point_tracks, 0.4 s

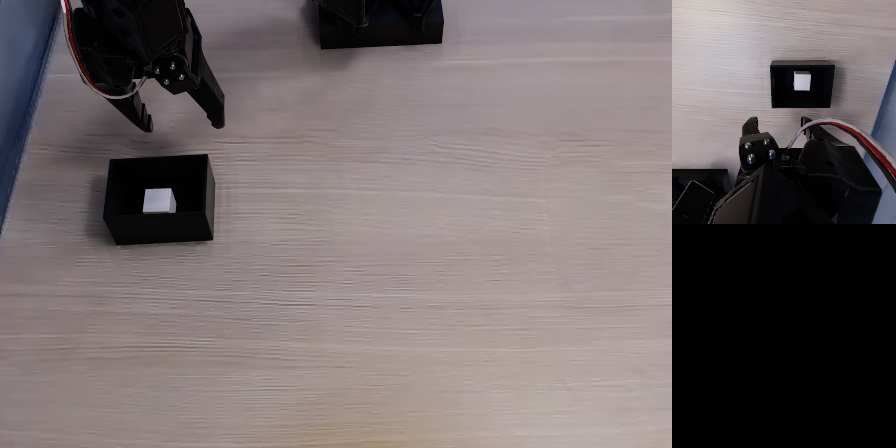R -107 -70 562, 3 52 85, -100 5 1, 39. Camera 522, -3 -52 -85
0: (131.1, -21.6, 0.460)
1: (218.9, 116.2, 0.562)
2: (129.1, 120.5, 0.562)

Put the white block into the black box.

done
